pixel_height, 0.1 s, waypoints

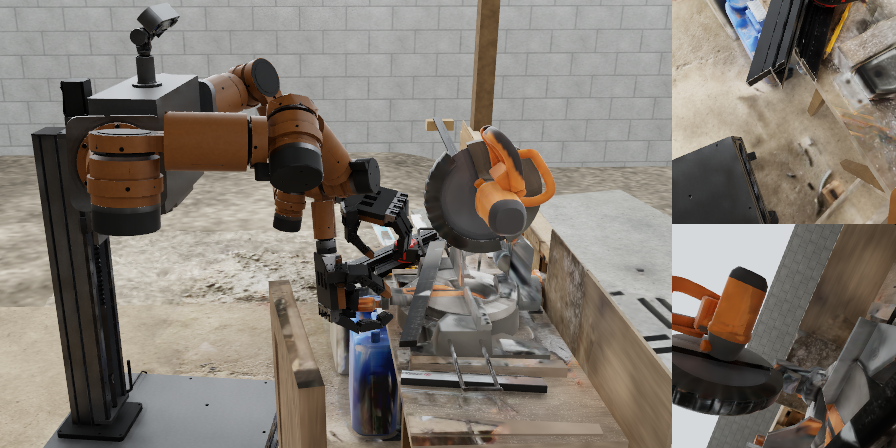R 111 743 1523, 100 5 0, 4 -94 -33, 51, tips -93 -75 148, -104 -126 153, -81 -145 152, -37 -90 43, -19 -109 35. L 124 768 1877, 0 100 0, 97 0 24, 57, tips -94 73 150, -108 131 154, -84 150 152, -36 90 43, -19 109 35. Camera 902, 0 34 94, 100 0 0

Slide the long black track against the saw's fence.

R386303160500500500499t500499499i499499500m499499500r500500500l500500500 L383255131500501499499t500499501i500500500m500500500r499500499l500500500
